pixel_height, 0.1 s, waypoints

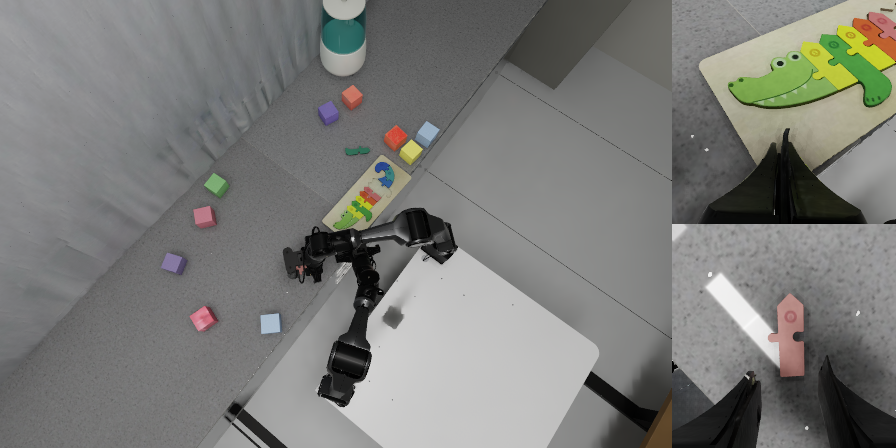R -90 1318 240, -26 96 -7, -22 1 98, 38. L 52 1348 327, -23 63 74, 97 5 25, 0. Camera 1365, 0 96 27, 100 0 0

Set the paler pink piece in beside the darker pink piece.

R307266028501500495501 L352241015499499500500
